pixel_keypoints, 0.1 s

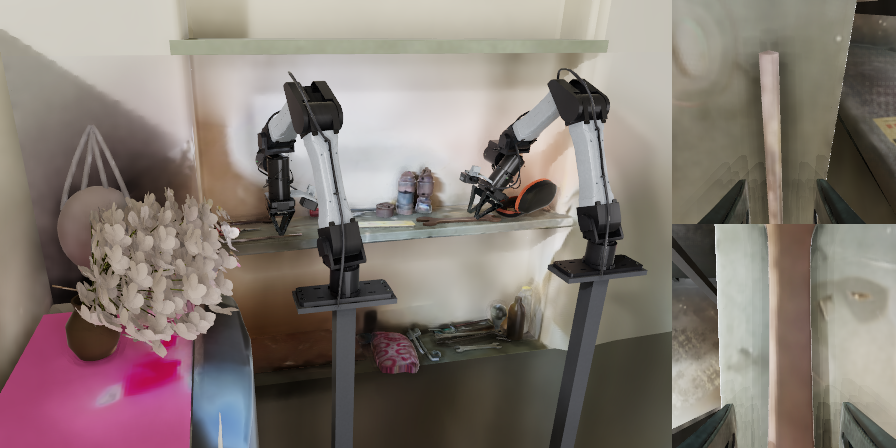R 406 -37 1529, -57 80 19, -16 -34 93, 48. L -148 11 1399, 0 95 32, 28 31 -91, 31. Camera 531, 1 -94 -35

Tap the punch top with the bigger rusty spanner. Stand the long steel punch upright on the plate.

R663442505641497508633487503 L444451505447519510443511504
